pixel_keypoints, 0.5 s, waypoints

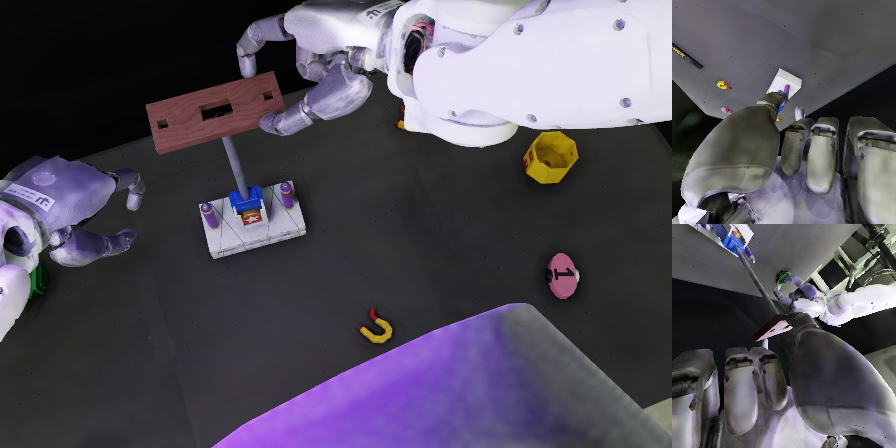R -68 -122 585, -68 45 58, 29 89 -36, 46, tips -33 -68 203, -31 -125 201, -14 -76 99, 6 -79 90, 22 -88 79. L -237 -6 698, 17 24 96, 3 -97 24, 23, tips -43 80 195, -40 110 194, -18 73 100, 1 74 93, 22 80 85. Camera 789, 0 -38 -93

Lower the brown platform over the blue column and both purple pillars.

R517202515429307499434331527t500501500i500501500 L235446500298463501294523499t500500500i500500500r500500500
